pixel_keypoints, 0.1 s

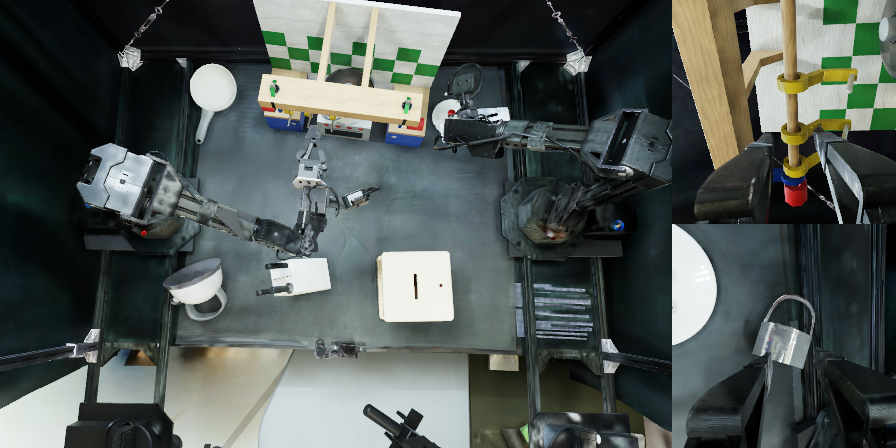R 360 -230 984, 58 -24 78, 79 -8 -61, 29. L -41 -174 800, 14 -99 10, 1 10 99, 26. Camera 1029, -1 -18 -98

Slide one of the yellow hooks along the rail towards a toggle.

R635341506641348508659348515 L469456496479370492478360499
